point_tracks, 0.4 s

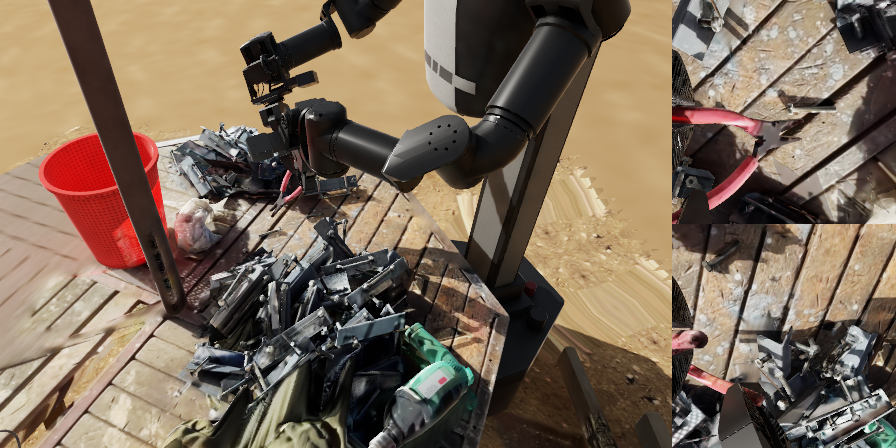R -108 -140 1240, 30 95 8, -25 16 -96, 14. L -78 -93 1184, -11 48 87, -37 -83 41, 12. Camera 892, 0 -74 -67
0: (278.7, 122.6, 1.230)
1: (295.4, 168.2, 1.256)
2: (291.0, 168.8, 1.224)
10: (306.8, 155.7, 1.080)
11: (301.4, 180.0, 1.191)
12: (306.0, 190.8, 1.178)

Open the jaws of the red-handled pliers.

0: (275.2, 130.0, 1.243)
1: (291.5, 175.0, 1.262)
2: (288.9, 175.5, 1.243)
10: (304.7, 164.6, 1.092)
11: (300.5, 190.2, 1.200)
12: (303.3, 196.8, 1.192)
